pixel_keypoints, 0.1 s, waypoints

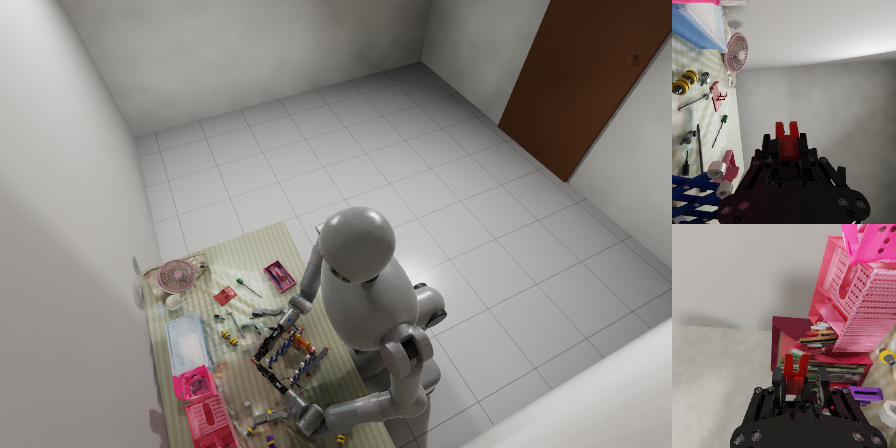R -289 497 1381, -56 65 -51, -7 57 81, 34. L -277 531 1352, -75 -54 38, 5 -62 -78, 17. Camera 1615, 0 -61 -79

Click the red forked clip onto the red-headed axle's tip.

R445656507425693516425694496 L448746488426709498427712488
